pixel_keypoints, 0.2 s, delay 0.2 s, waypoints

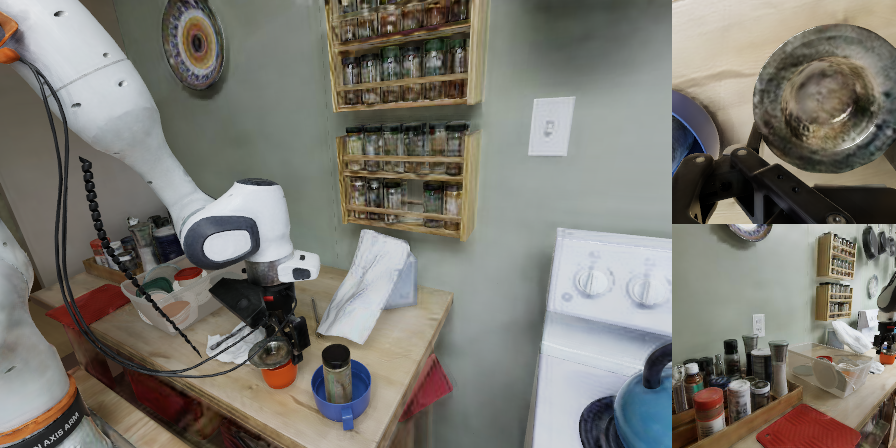R -102 252 686, 7 94 34, -68 -20 71, 83. Camera 518, -8 -93 -35

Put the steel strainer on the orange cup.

R443615507467712504437674510
